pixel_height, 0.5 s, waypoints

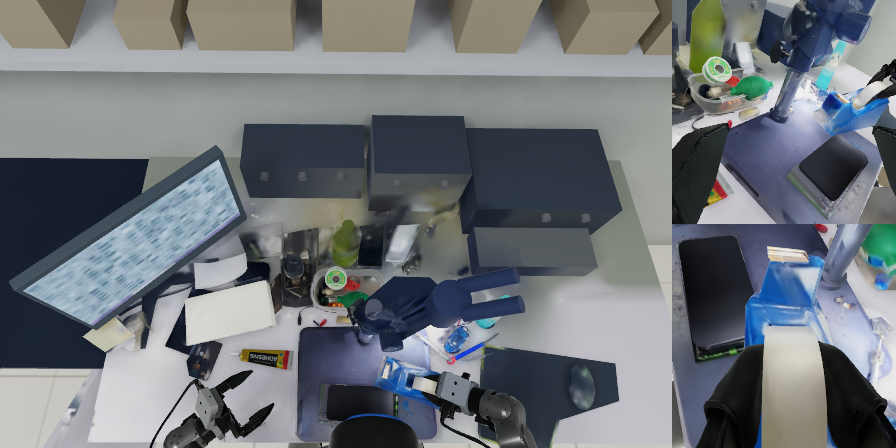R 202 991 99, -73 61 30, 34 -6 94, 26. L -142 933 85, 80 9 60, 59 -32 -74, 82. Camera 1129, 1 90 43, 100 -1 0

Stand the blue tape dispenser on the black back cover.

R379402143502440504474 L258390195500500500501
